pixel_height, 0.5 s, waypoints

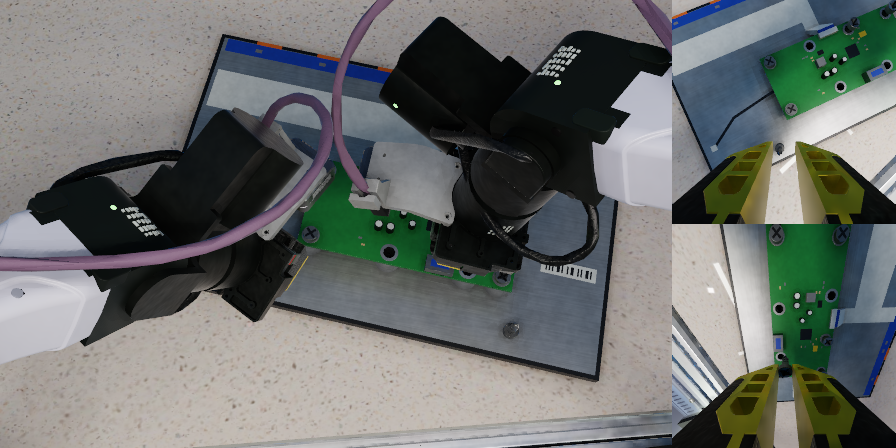R 116 616 237, -8 99 7, 23 -5 97, 13. L -45 640 234, 31 89 35, 79 -4 -61, 22. Camera 711, 2 93 37, 100 -2 0

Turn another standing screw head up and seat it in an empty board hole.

R469249080497501494487 L263260056497502506501
